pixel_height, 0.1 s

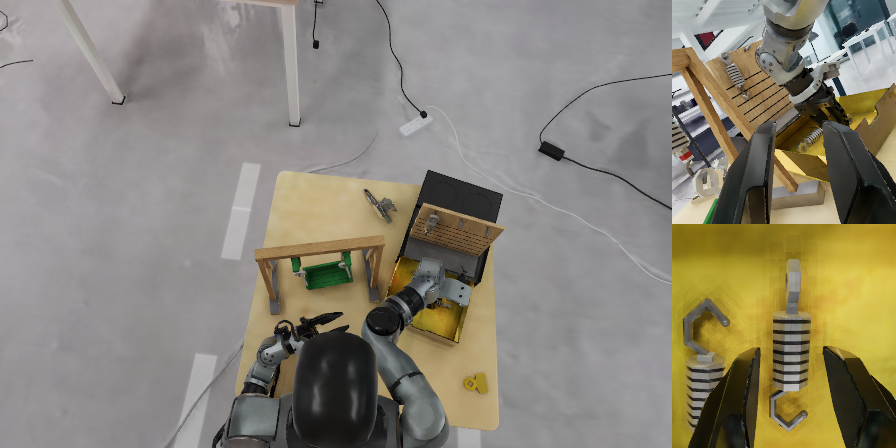R 264 1049 272, 25 96 -11, -36 -1 -93, 34. L 33 938 193, 91 -24 33, 41 49 -77, 26. Camera 1073, 2 91 42, 100 -2 0

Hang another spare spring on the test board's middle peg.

R432300018501501500501 L342322135500500500501
